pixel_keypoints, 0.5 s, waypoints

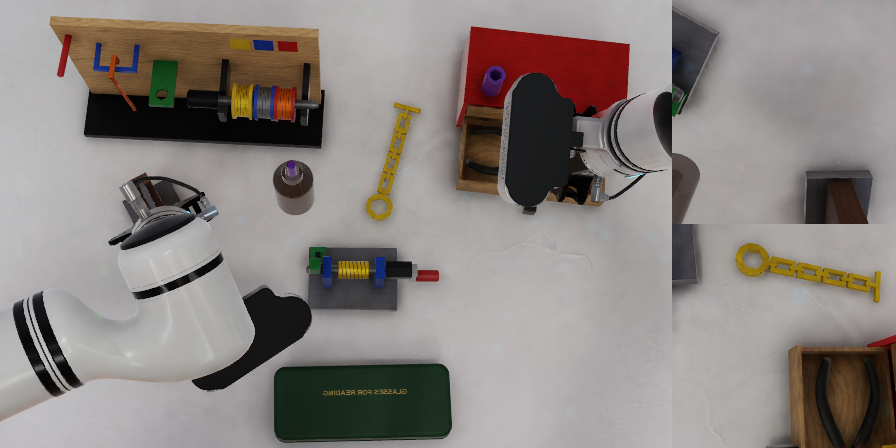R 211 -62 932, -10 2 99, 12 -99 4, 21. L -160 -4 885, -21 -13 97, -87 47 -13, 5. Camera 916, 0 -26 -96

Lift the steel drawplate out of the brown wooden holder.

R782379461725425466742374467 L331524499315503500336488499
